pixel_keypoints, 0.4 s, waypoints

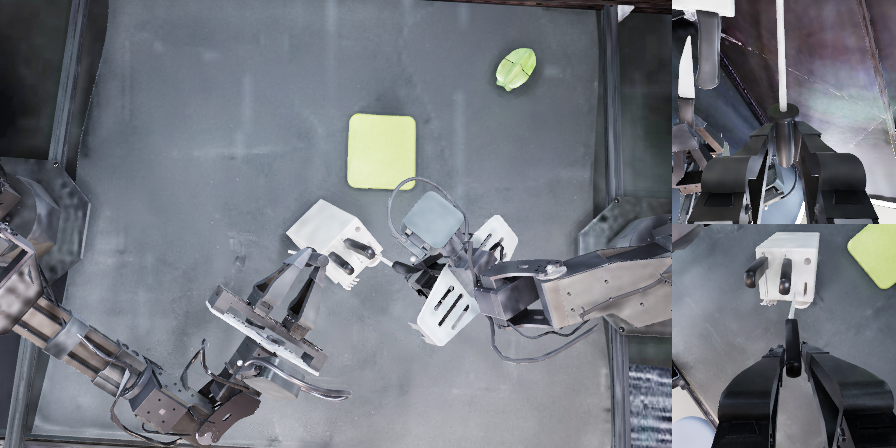R 96 60 775, -46 -4 89, 63 -72 29, 10. L -28 44 753, 57 -82 6, -76 -55 -35, 15. Camera 973, 1 -20 -98

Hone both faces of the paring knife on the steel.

R648594507578582508588563504 L418707504474575506485589502
